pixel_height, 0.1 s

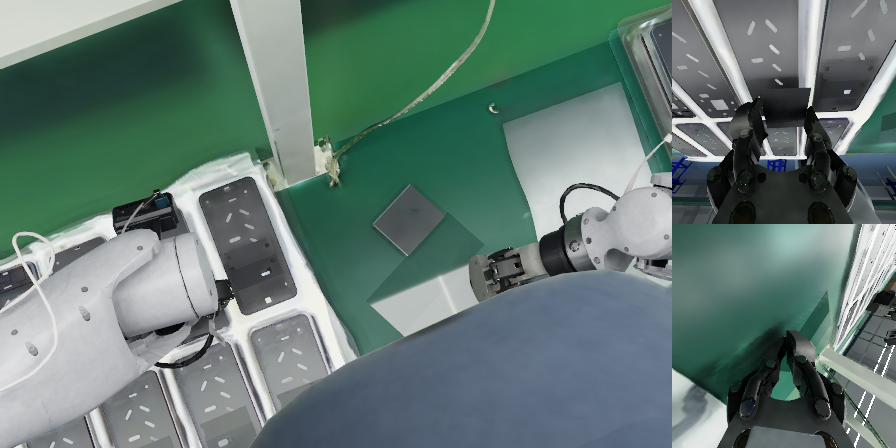R 174 1059 120, -68 71 -19, -70 -71 -12, 0. L -166 1012 89, -2 100 2, 95 1 30, 53. Camera 1068, 0 98 18, 100 0 0

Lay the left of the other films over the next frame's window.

R481288002499500497500 L189304056500496500495
